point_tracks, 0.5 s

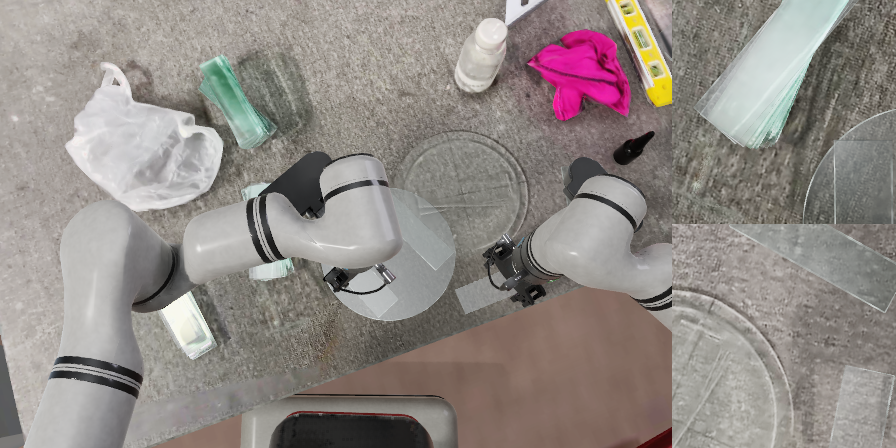R 236 76 842, 3 23 97, 59 78 -20, 51. L 25 63 827, 2 24 97, 74 -65 15, 38. Camera 880, -2 -23 -97
0: (530.4, 264.0, 0.725)
1: (489.3, 258.1, 0.849)
2: (522.3, 299.4, 0.835)
10: (355.6, 252.9, 0.711)
11: (370.0, 256.1, 0.831)
12: (338.9, 284.1, 0.823)

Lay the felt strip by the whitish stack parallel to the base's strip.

0: (533.0, 266.6, 0.728)
1: (494.3, 258.3, 0.853)
2: (521.8, 303.9, 0.837)
10: (363.9, 255.0, 0.725)
11: (373.6, 260.3, 0.845)
12: (349.4, 283.0, 0.838)
